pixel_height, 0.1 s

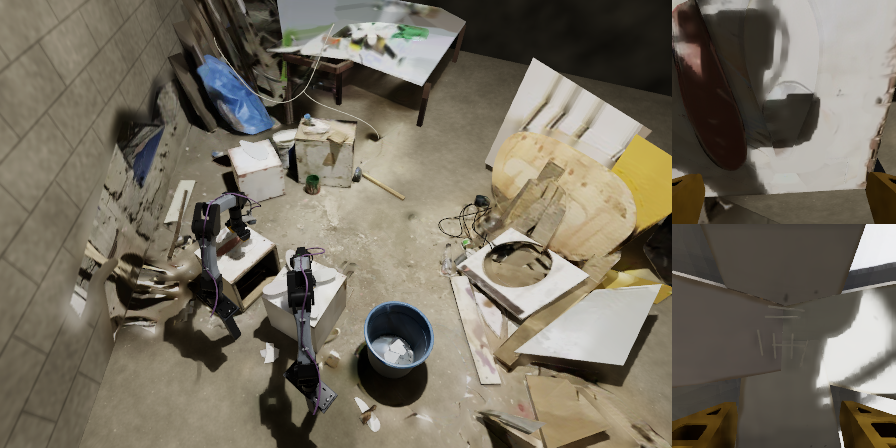R -150 1421 814, -2 100 0, 93 2 37, 48. L -491 1340 1078, -8 99 -10, 74 -1 -67, 78. Camera 1770, 0 76 65, 100 0 0

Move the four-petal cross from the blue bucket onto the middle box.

R306291339500503498493 L239235430500500500501
